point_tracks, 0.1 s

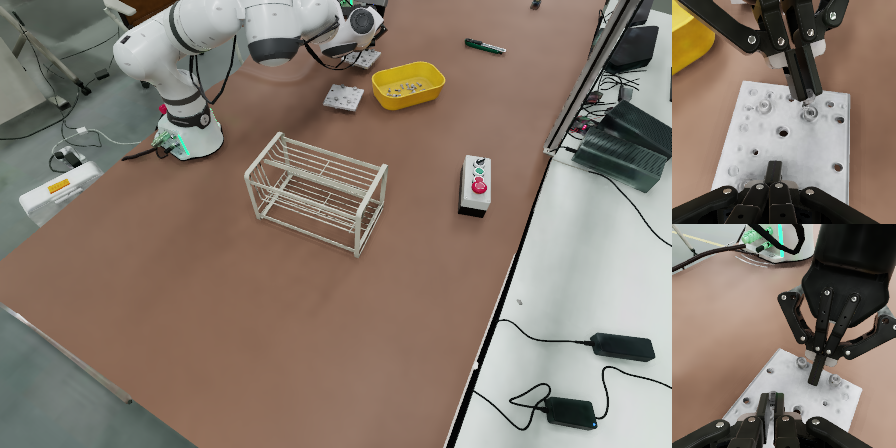R 75 -659 1449, 0 -23 97, 100 -5 -1, 9. L 121 -687 1509, -19 90 40, -93 -30 22, 0. Camera 869, -1 -59 -81
0: (357.7, 40.5, 1.333)
1: (352.2, 48.1, 1.450)
2: (359.9, 47.6, 1.449)
10: (374.2, 13.3, 1.461)
11: (364.7, 47.1, 1.511)
12: (369.6, 48.1, 1.506)

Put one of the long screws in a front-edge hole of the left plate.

0: (355.3, 42.4, 1.347)
1: (350.5, 48.4, 1.462)
2: (356.0, 48.4, 1.462)
10: (374.2, 13.6, 1.463)
11: (364.7, 47.4, 1.513)
12: (369.5, 48.4, 1.509)
